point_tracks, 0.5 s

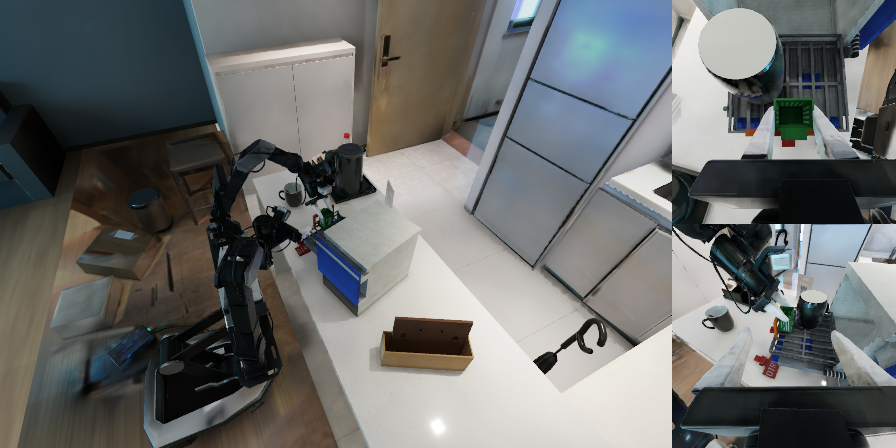R -134 -9 1153, 58 -43 69, 80 42 -42, 101. L -41 -44 1302, 46 88 9, -76 45 -47, 48. Camera 1055, 0 -71 -70
0: (276.1, 236.7, 1.071)
1: (287.4, 215.0, 1.179)
2: (312.2, 228.6, 1.127)
10: (312.6, 187.6, 1.291)
11: (319.7, 217.0, 1.286)
12: (332.4, 209.9, 1.317)

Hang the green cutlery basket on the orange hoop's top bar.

0: (276.1, 236.7, 1.071)
1: (287.4, 215.0, 1.178)
2: (312.2, 228.7, 1.127)
10: (312.8, 187.5, 1.293)
11: (317.4, 218.2, 1.282)
12: (334.6, 208.8, 1.325)
